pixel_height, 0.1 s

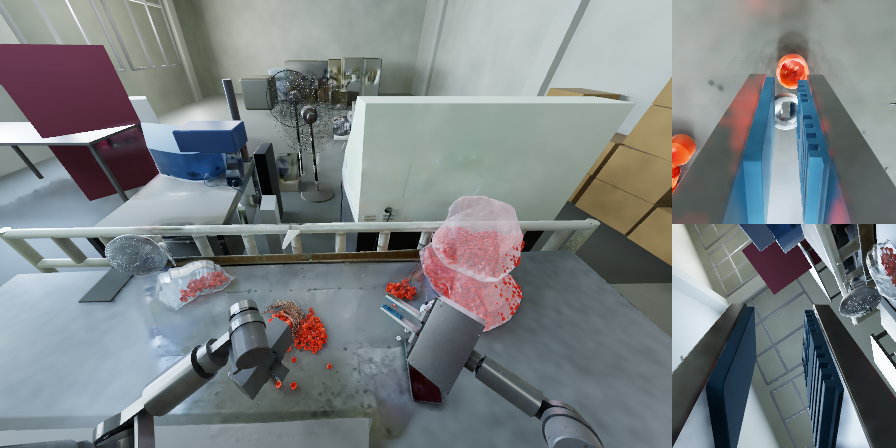R 122 450 297, -72 5 69, -38 81 -45, 18. L -159 682 234, 3 100 0, -49 1 -87, 8. Base. Camera 727, 0 61 80, 100 0 0

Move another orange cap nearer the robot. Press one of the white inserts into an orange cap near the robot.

R390304277500500500501 L273378045501502503495 B500500500
